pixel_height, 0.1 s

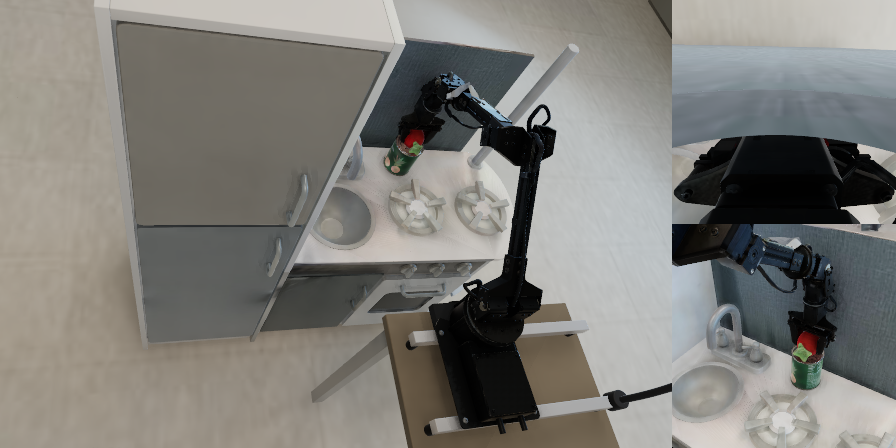R 409 791 723, 0 100 -2, 99 1 14, 45. Camera 898, 24 83 50, 96 -28 0

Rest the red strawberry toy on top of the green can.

R415135106500501500509
